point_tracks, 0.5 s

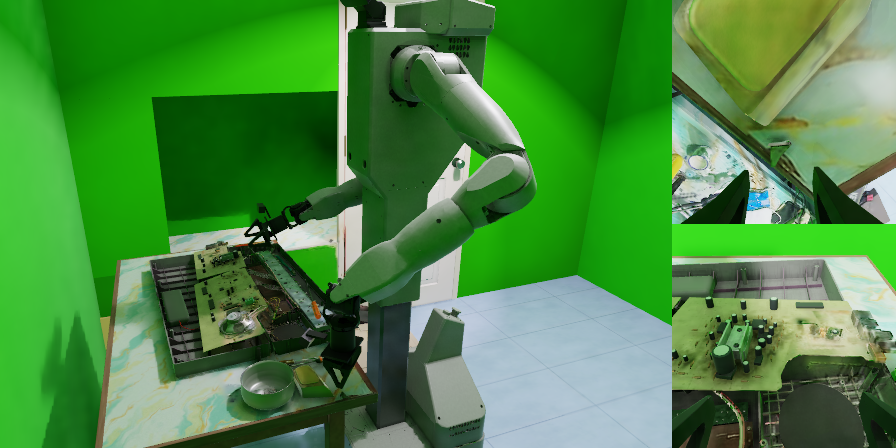R -315 56 1816, -88 45 -14, -32 -34 89, 89. L 15 363 1172, 0 94 34, 39 -31 86, 39. Base. Camera 791, 0 -94 -34
0: (279.0, 224.3, 1.833)
1: (252.0, 244.9, 1.768)
2: (247.1, 233.9, 1.865)
10: (342.8, 334.3, 1.131)
11: (347.2, 371.3, 1.198)
12: (337.5, 386.0, 1.147)
base: (0.000, 0.000, 0.000)

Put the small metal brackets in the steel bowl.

0: (279.0, 224.2, 1.833)
1: (252.0, 244.9, 1.768)
2: (247.1, 233.9, 1.865)
10: (343.5, 338.8, 1.137)
11: (348.1, 375.0, 1.204)
12: (338.5, 390.0, 1.153)
